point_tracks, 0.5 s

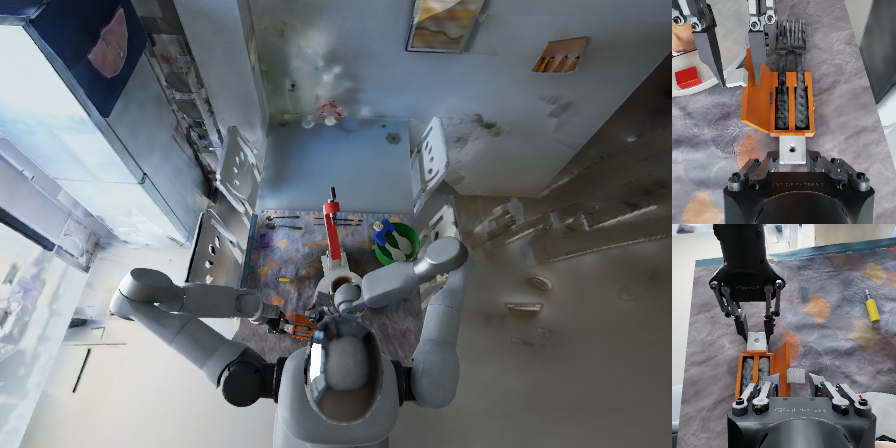R -112 354 1356, -53 35 77, 17 -85 50, 35. L -193 418 1379, 38 51 77, -16 86 -49, 30. Camera 1425, 2 -50 -87
0: (322.6, 309.4, 1.263)
1: (305.9, 321.3, 1.342)
2: (308.8, 307.5, 1.370)
10: (272.0, 319.7, 1.286)
11: (286.2, 335.0, 1.367)
12: (289.1, 322.4, 1.391)

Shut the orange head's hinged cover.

0: (320.7, 318.1, 1.243)
1: (304.0, 329.3, 1.323)
2: (306.8, 315.8, 1.349)
10: (272.0, 319.7, 1.286)
11: (287.1, 331.3, 1.374)
12: (288.2, 326.2, 1.384)
